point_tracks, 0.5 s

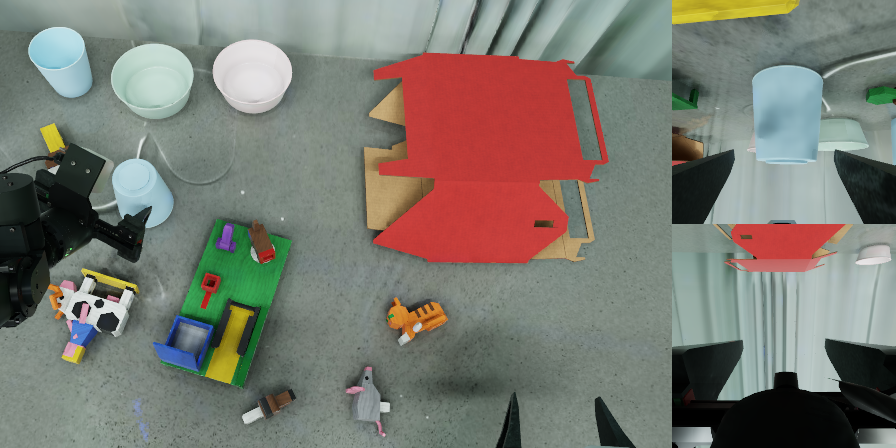R 218 182 618, 1 -84 54, -100 -5 -6, 83. L -287 -33 828, 33 -40 85, -88 -45 14, 83. Camera 853, 8 -40 -91
0: (581.1, 544.9, 0.554)
1: (608.0, 410.8, 0.622)
2: (505.9, 406.9, 0.615)
10: (53.6, 236.9, 0.726)
11: (86.5, 182.0, 0.835)
12: (151.8, 216.7, 0.821)

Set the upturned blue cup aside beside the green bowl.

10: (53.4, 234.6, 0.727)
11: (87.4, 179.1, 0.836)
12: (152.0, 215.1, 0.822)
